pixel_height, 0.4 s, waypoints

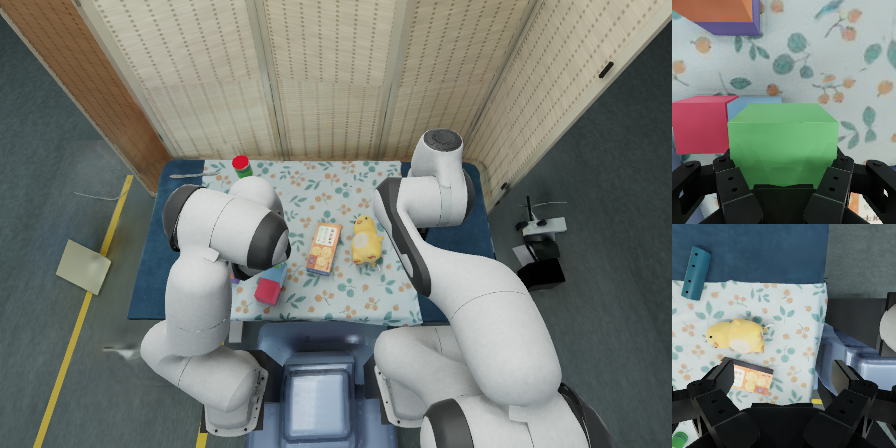R 211 835 431, 3 100 -1, 5 -1 -100, 85. L -214 1190 485, -1 100 3, 26 -3 96, 61. Camera 1340, 1 89 45, 100 -1 0

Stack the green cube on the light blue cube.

L272264132499500499460
